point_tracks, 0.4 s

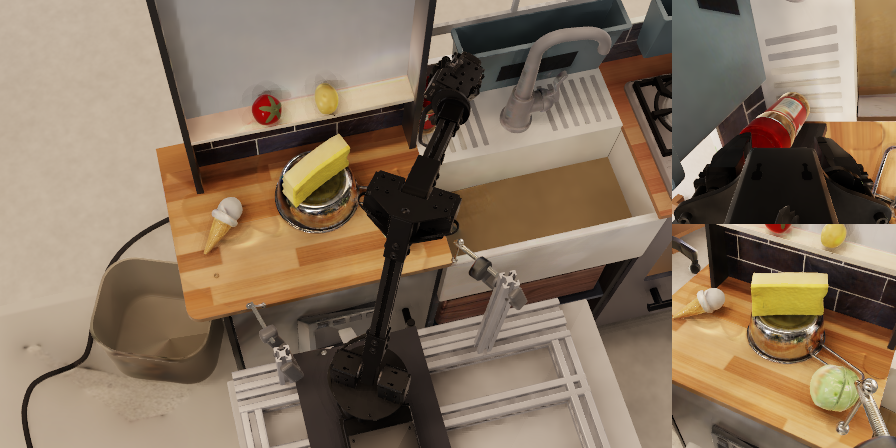R 149 -180 1470, -12 9 99, 4 100 -8, 48. Camera 1360, 0 -43 -90
0: (458.9, 81.0, 1.351)
1: (437.6, 76.5, 1.473)
2: (440.1, 122.7, 1.467)

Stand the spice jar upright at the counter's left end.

0: (456.9, 76.4, 1.354)
1: (437.2, 72.9, 1.476)
2: (438.5, 119.7, 1.469)
